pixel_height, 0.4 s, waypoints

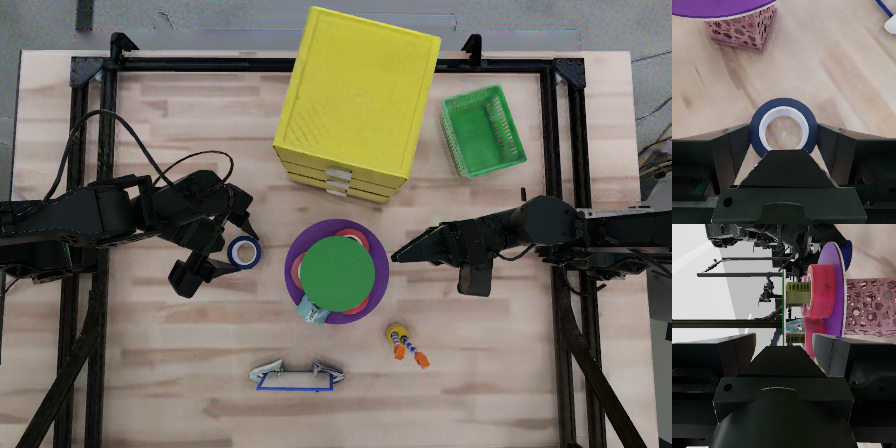R 106 542 -4, -97 0 -25, 0 100 -1, 53. L -152 650 1, 53 79 -31, -50 -1 -87, 58. Camera 699, 2 100 8, 100 -2 0

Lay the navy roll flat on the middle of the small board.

R402256157500500500501 L222252206500499500487
